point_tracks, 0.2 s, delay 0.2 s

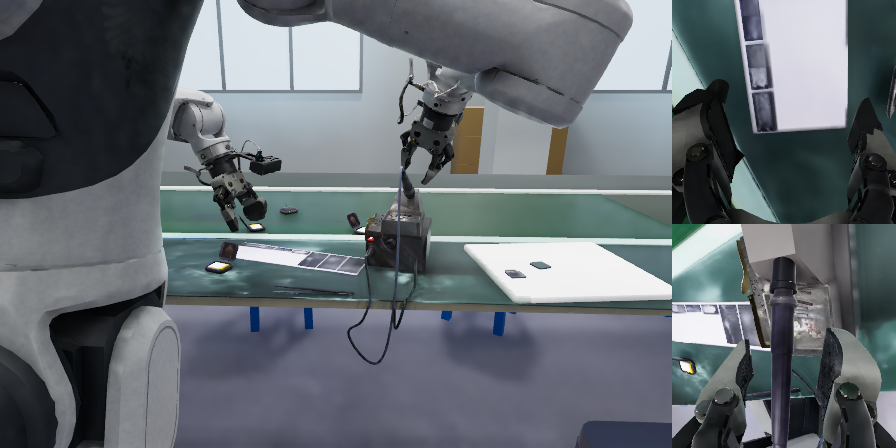R 157 -98 865, -18 72 67, 83 47 -29, 45. L -194 -3 970, 41 91 8, -42 27 -87, 75. Camera 348, 0 -96 -29
0: (437.2, 119.3, 0.785)
1: (402.1, 166.2, 0.875)
2: (431.6, 180.9, 0.856)
10: (223.3, 172.3, 0.960)
11: (233.7, 228.8, 0.929)
12: (259.4, 217.2, 1.011)

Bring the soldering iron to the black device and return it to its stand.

0: (430.5, 130.0, 0.794)
1: (396.7, 175.2, 0.884)
2: (425.2, 189.9, 0.865)
10: (223.3, 172.3, 0.960)
11: (233.7, 228.7, 0.929)
12: (259.4, 217.1, 1.011)
